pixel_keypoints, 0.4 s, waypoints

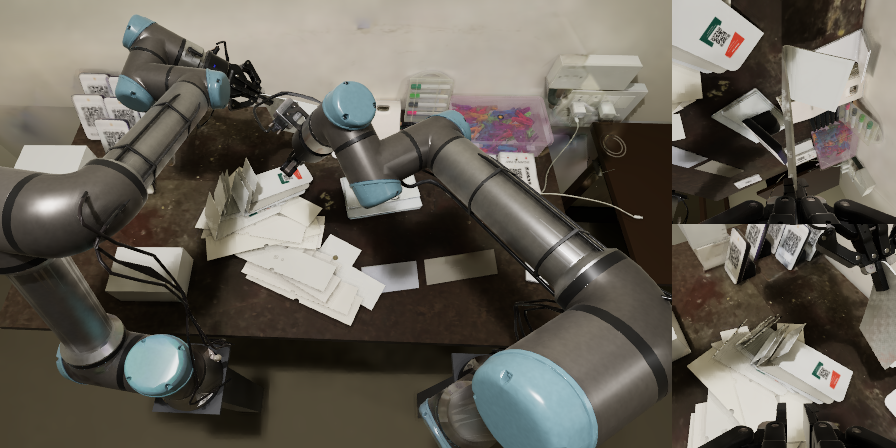R -95 -139 895, -39 14 91, 56 -75 35, 17. L -168 -306 996, 82 31 48, 28 -95 13, 3. Camera 1055, -1 -46 -89

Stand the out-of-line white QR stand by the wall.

R475381500452415500462398500 L416264642455297632454302626
